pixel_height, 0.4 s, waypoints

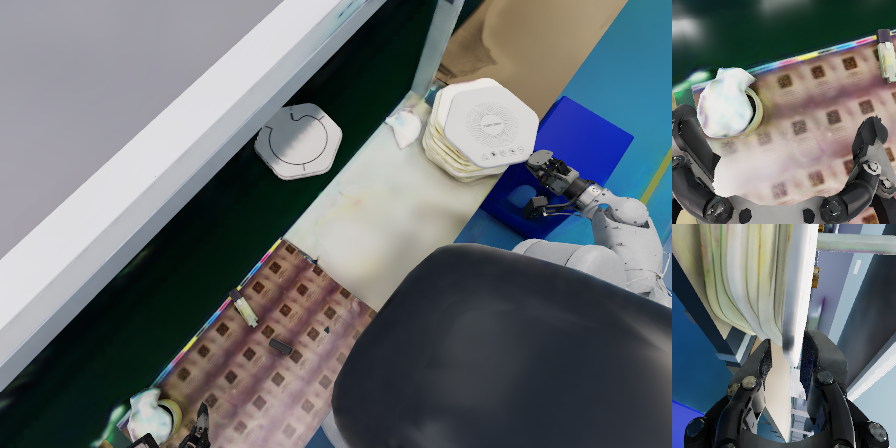R 515 878 457, -65 20 73, -14 -98 14, 25. L -319 811 -155, -46 59 66, 82 -2 58, 120. Camera 967, 0 95 30, 100 0 0

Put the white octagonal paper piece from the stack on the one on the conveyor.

R528159086508500508501
